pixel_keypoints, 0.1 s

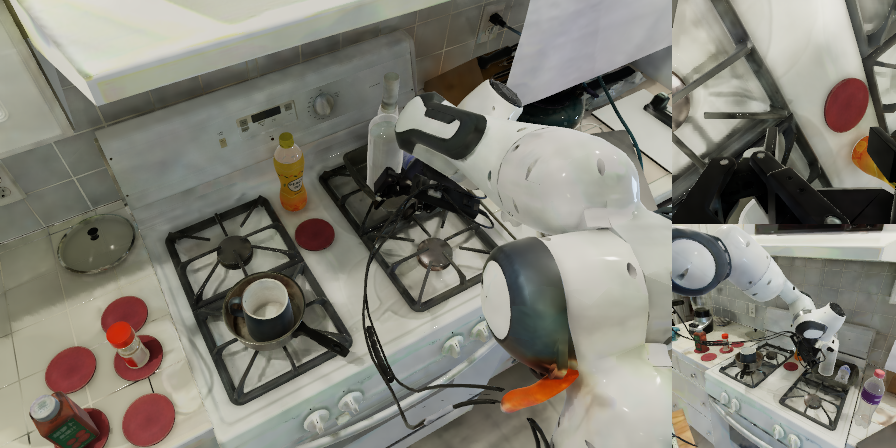R 115 -29 1059, -46 52 72, -89 -28 -36, 66. Camera 959, 0 -61 -79

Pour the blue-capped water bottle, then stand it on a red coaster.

R598401533585458536549446532
